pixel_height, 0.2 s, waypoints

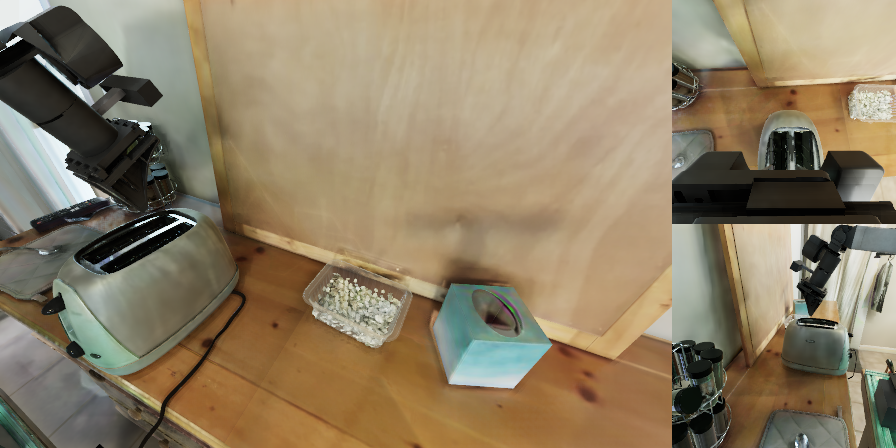R -318 230 367, 24 87 43, 89 -2 -46, 36. Camera 466, 3 57 82, 100 -5 0

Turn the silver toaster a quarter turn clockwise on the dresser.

R129216220488497509500
